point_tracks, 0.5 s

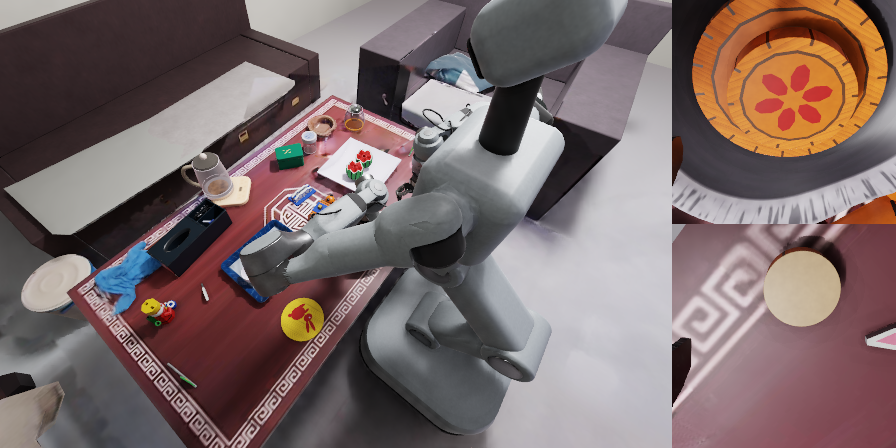R 304 -84 1181, -1 56 83, -100 7 -5, 99. L 76 33 1098, -9 35 93, -94 29 -20, 95. Camera 1035, 0 -56 -83
0: (417.7, 183.3, 1.082)
1: (425.0, 202.4, 1.184)
2: (396.2, 204.2, 1.178)
10: (361.3, 221.3, 0.986)
11: (341.8, 237.2, 1.087)
12: (369.9, 228.4, 1.109)

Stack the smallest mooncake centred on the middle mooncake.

0: (416.4, 187.9, 1.103)
1: (422.6, 206.4, 1.205)
2: (396.5, 208.0, 1.200)
10: (361.7, 219.4, 0.978)
11: (341.9, 235.3, 1.079)
12: (370.3, 226.4, 1.101)
